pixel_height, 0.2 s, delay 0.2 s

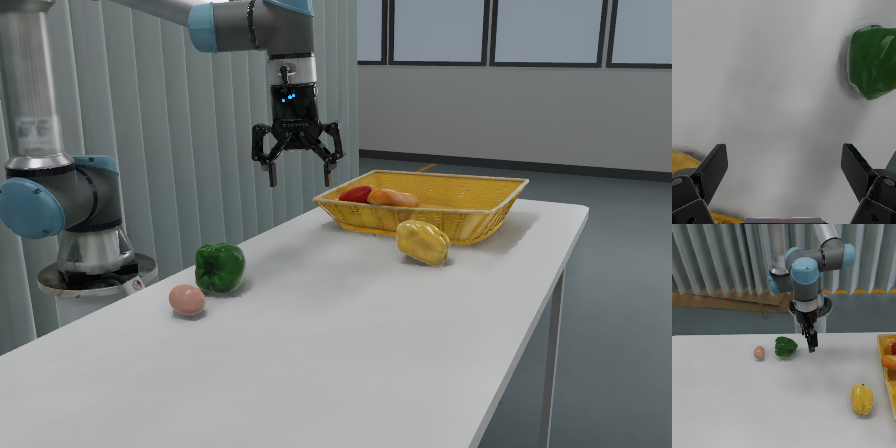R -59 231 1049, 5 100 0, -98 5 19, 89. Camera 393, 0 27 96, 100 0 0

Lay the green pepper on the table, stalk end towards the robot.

R223234092500504505500
